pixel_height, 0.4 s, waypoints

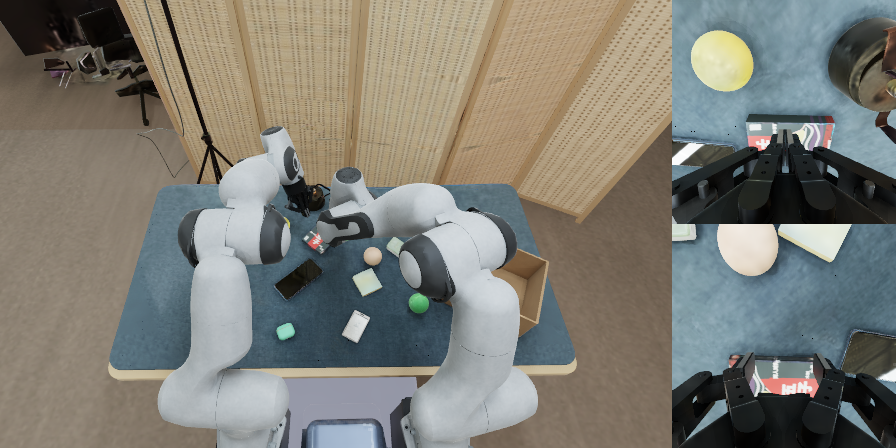R 29 1102 685, -5 100 3, -62 -1 -78, 60. L -88 1096 783, 27 94 -22, 63 1 78, 1. Camera 1189, 1 83 56, 100 -2 0

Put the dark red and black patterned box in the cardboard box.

R338239069500500500500 L306215074501500500499
